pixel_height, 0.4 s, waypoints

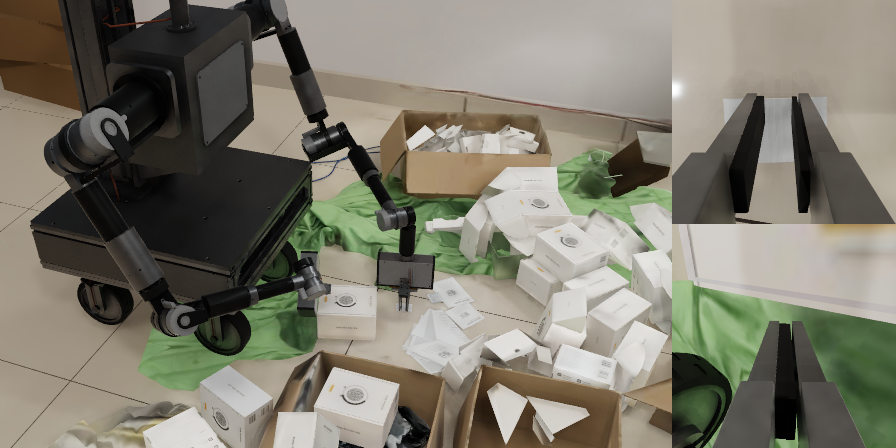R -65 1317 1581, 4 81 59, -5 59 -81, 0. L 188 1371 1602, 0 100 -6, -99 1 13, 11. Camera 1387, 0 56 83, 100 0 0

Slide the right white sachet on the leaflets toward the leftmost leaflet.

R312296070500500500500 L403305015500497500501
